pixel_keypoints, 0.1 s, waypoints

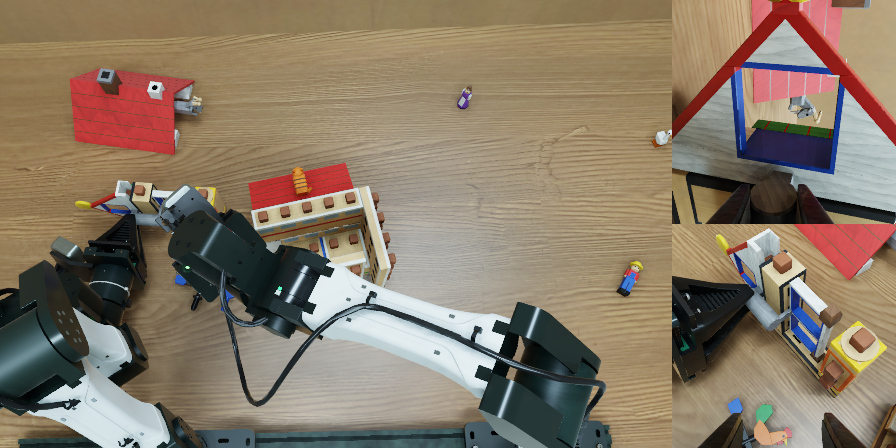R -185 19 759, -57 -25 79, 67 -69 26, 33. L -324 0 891, 7 -83 55, 3 -55 -84, 18. Camera 906, 0 -34 -94

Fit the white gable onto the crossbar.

R401564501349540501376503500 L273600500291484493300512507
